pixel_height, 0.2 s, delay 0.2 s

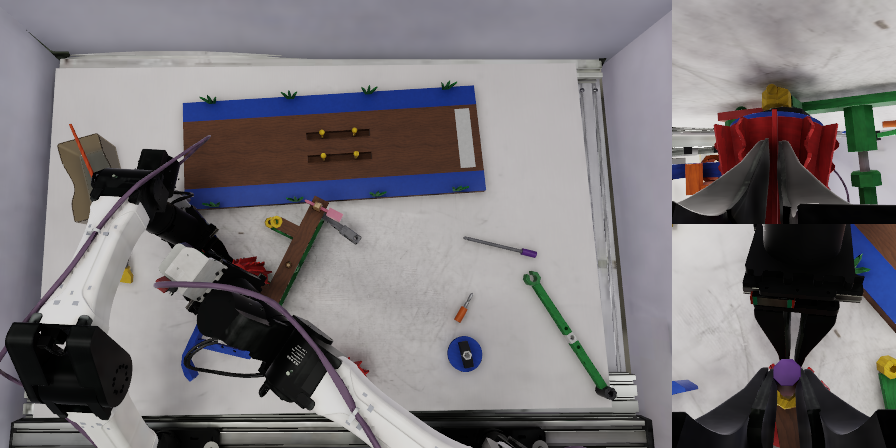R -181 677 14, -65 57 50, 58 -5 81, 13. L -195 790 37, 42 86 -29, 66 -7 75, 3. Camera 841, 1 99 13, 100 -1 0

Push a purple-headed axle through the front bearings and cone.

R221272154500498501499 L227260051500500500497
